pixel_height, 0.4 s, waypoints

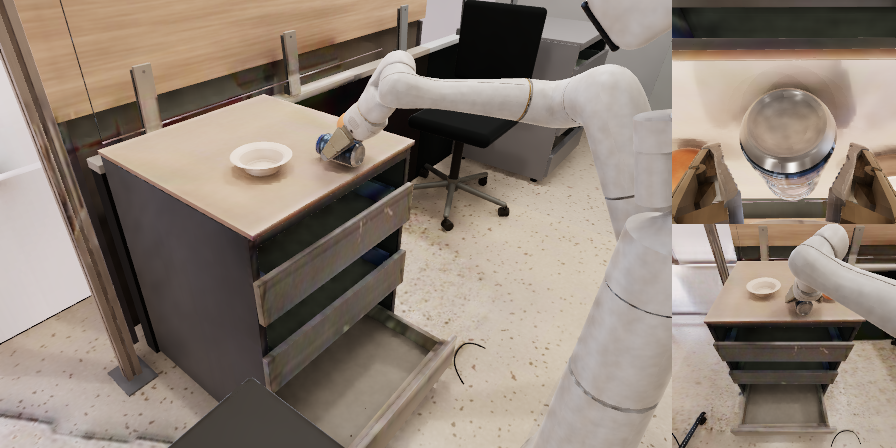R 19 508 1104, -44 81 37, -64 0 -76, 114. Camera 1313, 0 56 83, 100 0 0

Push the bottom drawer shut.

R361134866500499500501
